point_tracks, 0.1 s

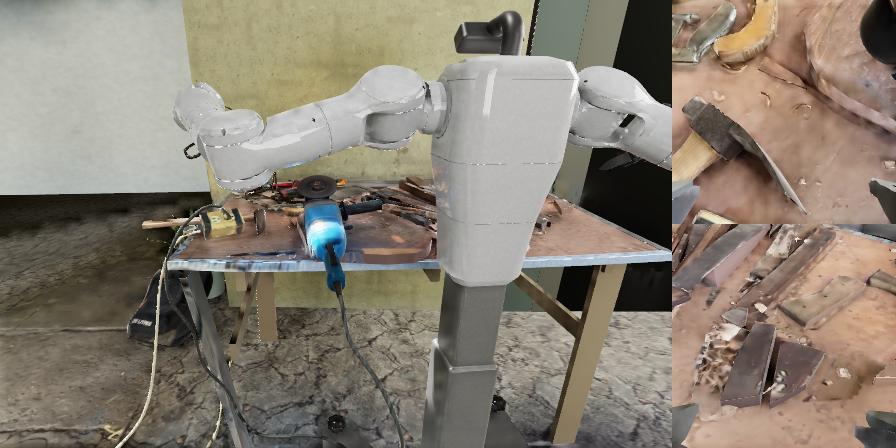R 785 -161 1032, -47 31 83, 83 -18 53, 79. L -242 -120 1030, 30 57 76, 76 33 -55, 79. Camera 402, 0 -94 -33
0: (663.8, 146.7, 0.932)
1: (604.9, 168.8, 1.006)
2: (619.7, 165.6, 1.058)
10: (228.2, 151.2, 0.939)
11: (262.0, 186.6, 1.003)
12: (239.9, 177.2, 1.058)

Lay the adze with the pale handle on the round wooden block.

10: (234.4, 153.5, 0.992)
11: (259.9, 193.5, 1.038)
12: (243.6, 182.5, 1.103)
